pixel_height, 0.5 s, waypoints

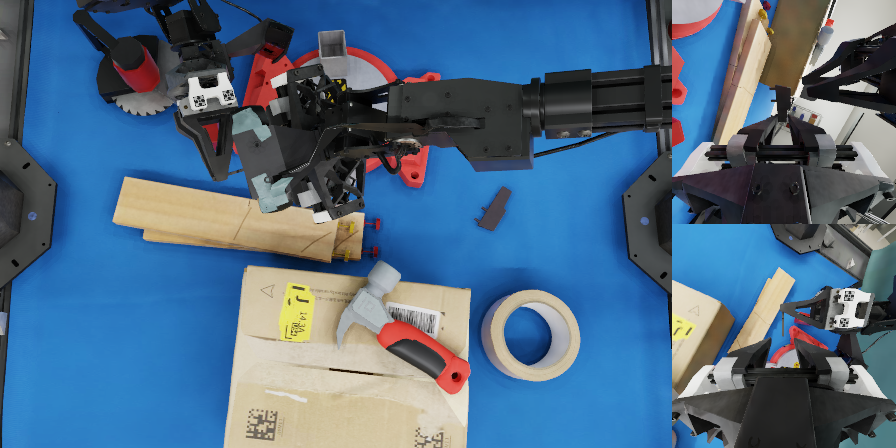R -57 628 221, -57 82 12, -29 -33 90, 38. L -129 652 217, 24 34 -91, 33 -91 -25, 16. Camera 784, 1 97 23, 100 -1 0

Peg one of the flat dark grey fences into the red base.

R281158158500500501499 L223164135500499497484
